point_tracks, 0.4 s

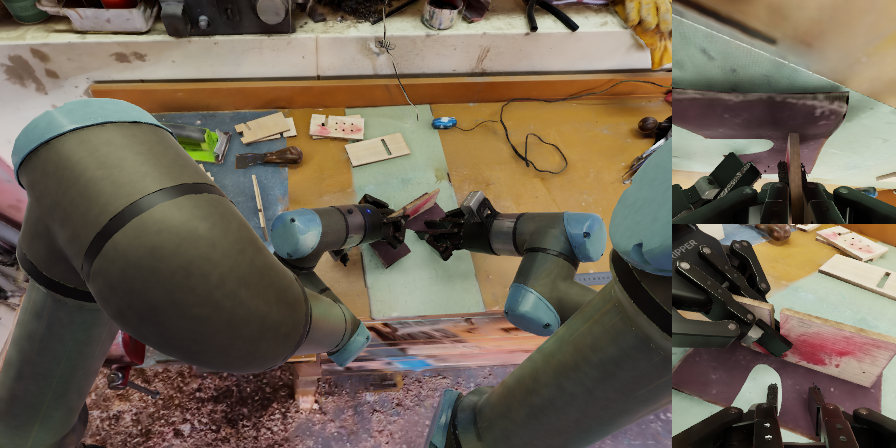R 194 13 830, -58 -3 81, 60 -70 40, 28. L 139 -14 827, 67 -11 73, -54 -74 39, 7. Camera 742, 2 -49 -87
0: (476.1, 233.0, 0.732)
1: (421.2, 238.1, 0.820)
2: (432.5, 222.3, 0.839)
10: (366.5, 223.3, 0.739)
11: (397.5, 212.7, 0.832)
12: (405.4, 222.1, 0.821)

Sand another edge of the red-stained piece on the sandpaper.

0: (476.1, 233.1, 0.732)
1: (421.1, 238.2, 0.820)
2: (432.5, 222.3, 0.839)
10: (353.3, 230.5, 0.732)
11: (386.8, 220.3, 0.824)
12: (392.5, 227.4, 0.816)
